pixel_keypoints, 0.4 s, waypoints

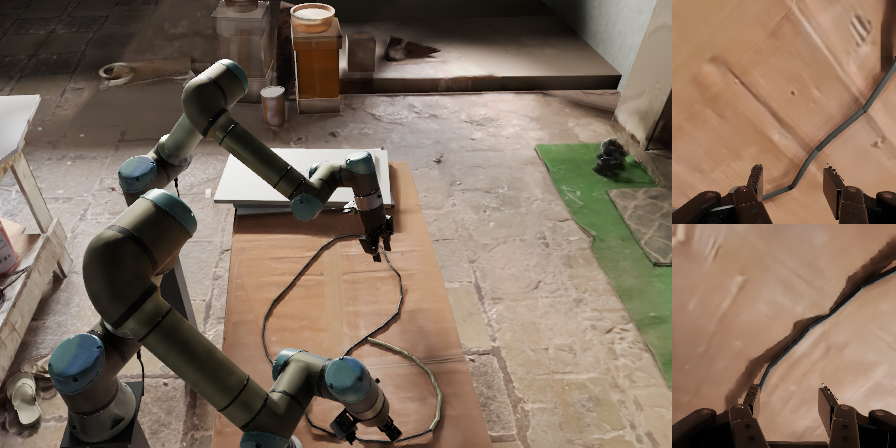R 110 447 1223, 30 55 78, -60 -53 60, 51. L 139 87 1631, 25 84 48, 60 -52 61, 53. Camera 1212, 0 -76 -65

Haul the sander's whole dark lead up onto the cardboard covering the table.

R531765471556809471533770475 L534474487549517486538535489
